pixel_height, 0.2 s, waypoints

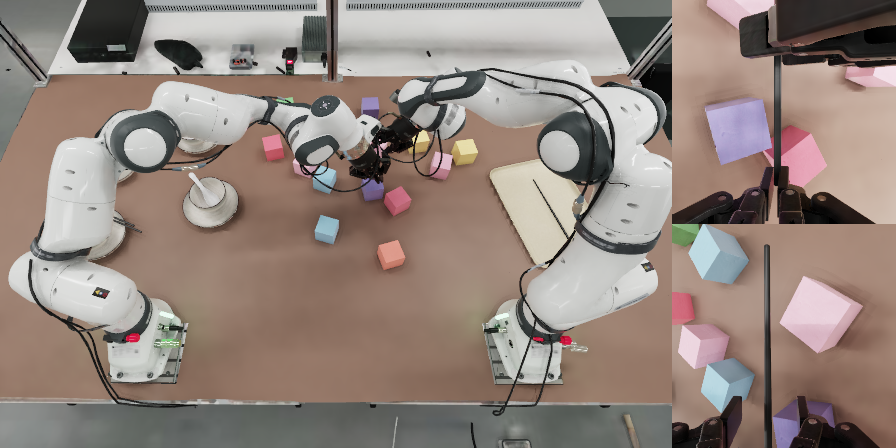R 137 990 766, -55 84 -1, 84 55 1, 47. L 135 988 658, 46 89 1, 89 -46 0, 5. Camera 1119, 0 89 45, 100 0 0

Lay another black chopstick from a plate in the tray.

R379151131500500500501 L379179131500500500495
